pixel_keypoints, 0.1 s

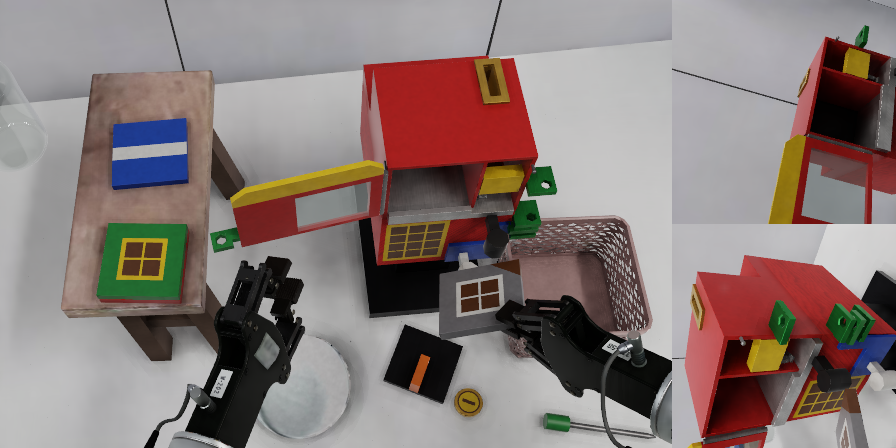R 143 77 631, -62 -29 73, 36 72 59, 8. L -43 47 613, 32 -80 51, 28 59 76, 24. Camera 834, 0 -47 -88

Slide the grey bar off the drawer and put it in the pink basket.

R830713497697627521704653509 L373788491434596499410552509
